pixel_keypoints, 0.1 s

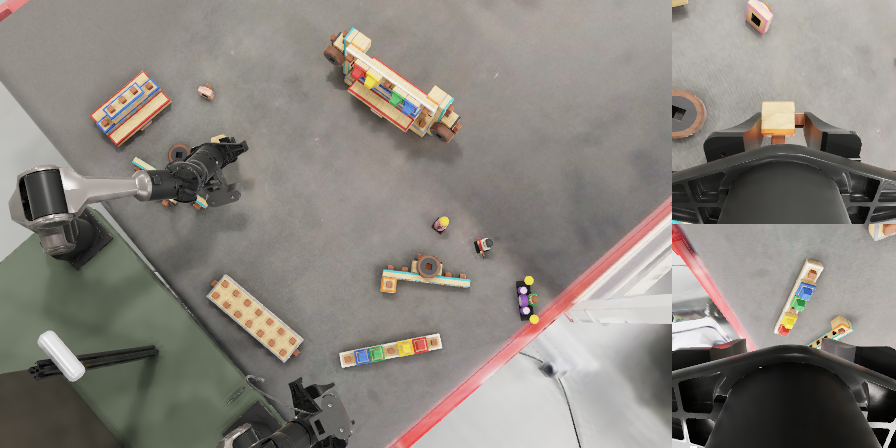R 2 341 1249, 49 -16 86, -49 -87 11, 71. L -250 -172 1475, 18 -42 89, 92 -24 -30, 42. Camera 1498, 0 -14 -99

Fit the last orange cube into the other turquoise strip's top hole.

R468813500514807500489737500 L365403497399371495382386497
